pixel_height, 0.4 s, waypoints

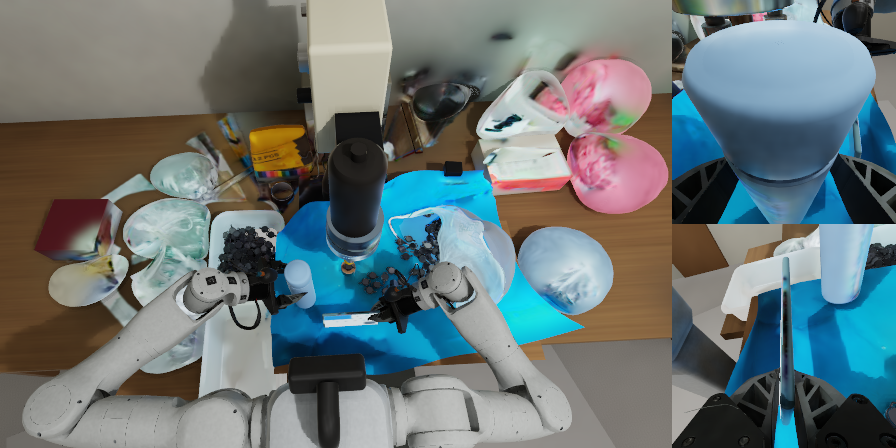R 79 1038 221, -76 63 -19, -5 24 97, 7. L -106 954 298, 78 56 26, 32 0 -95, 66. Camera 1155, -1 90 44, 100 1 0

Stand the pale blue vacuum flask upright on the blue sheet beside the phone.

R369317117500500500493 L305291168500505499459
